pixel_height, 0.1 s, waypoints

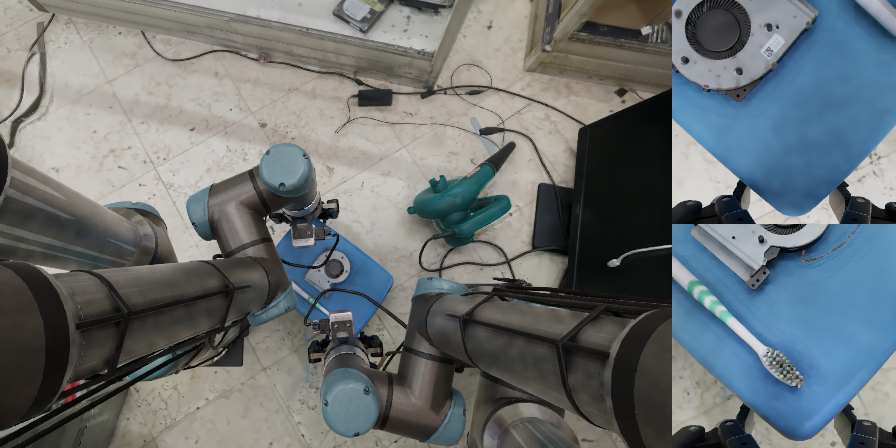R 5 798 -110, -1 99 12, 100 0 9, 68. L -76 795 148, 0 100 -5, -100 0 -9, 68. Camera 941, -2 99 17, 100 2 0

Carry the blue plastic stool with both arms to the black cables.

R337324145501499501499 L302211146499500499501
